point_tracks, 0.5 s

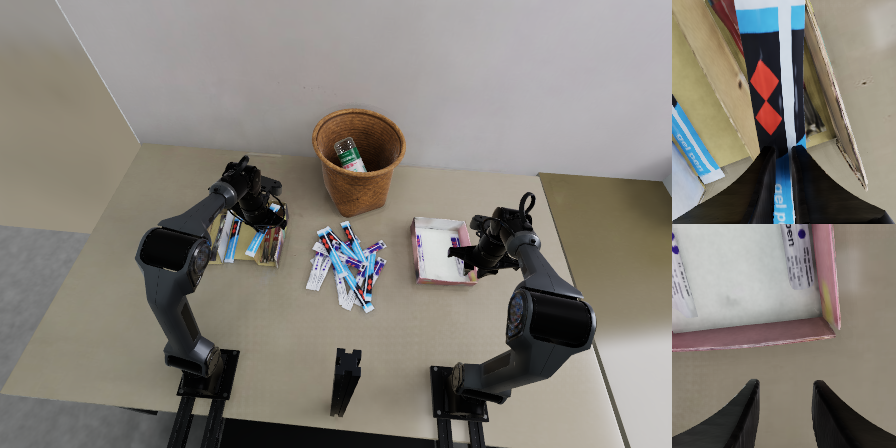R 350 121 891, -3 56 83, 98 19 -9, 28. L -203 12 955, 1 51 86, 93 32 -20, 8. Camera 926, 3 -56 -83
0: (491.5, 247.6, 0.792)
1: (463.3, 269.4, 0.893)
2: (482.3, 273.3, 0.888)
10: (252.7, 203.8, 0.852)
11: (266.6, 229.9, 0.952)
12: (257.4, 226.6, 0.958)

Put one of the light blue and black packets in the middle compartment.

0: (491.5, 247.5, 0.792)
1: (463.4, 269.4, 0.893)
2: (482.1, 273.2, 0.889)
10: (231.3, 200.4, 0.941)
11: (242.9, 228.0, 1.035)
12: (236.2, 227.7, 1.035)
